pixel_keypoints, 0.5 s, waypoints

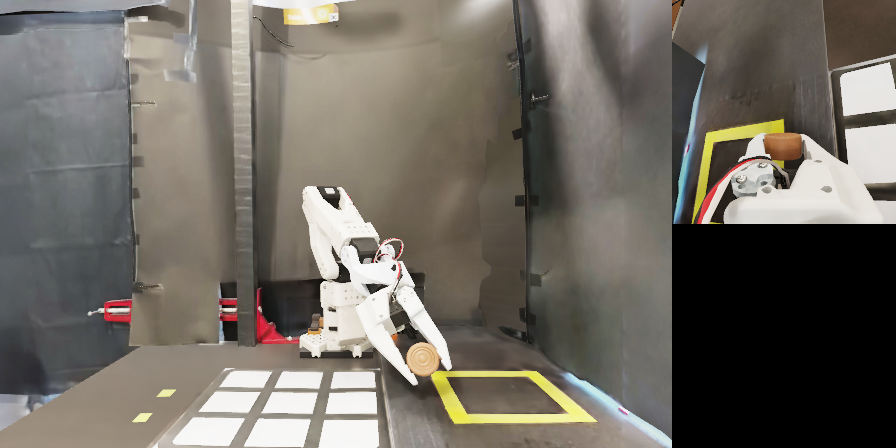R 89 143 444, 32 69 -65, -89 45 4, 29. Camera 193, -2 -100 -2

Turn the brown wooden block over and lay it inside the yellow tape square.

R564600512640713524626726502
